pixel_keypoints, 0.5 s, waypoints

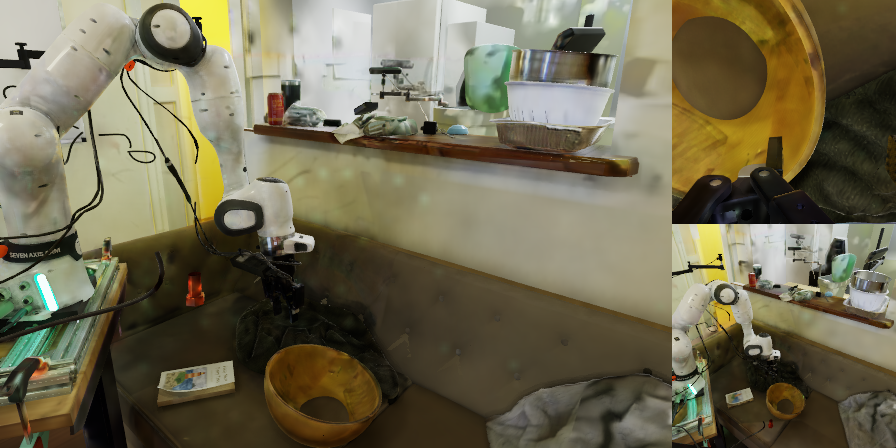R -126 230 1081, 8 97 24, -71 -12 70, 60. Camera 780, 0 -95 -31

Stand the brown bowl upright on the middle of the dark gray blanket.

R450633532464704535447689528
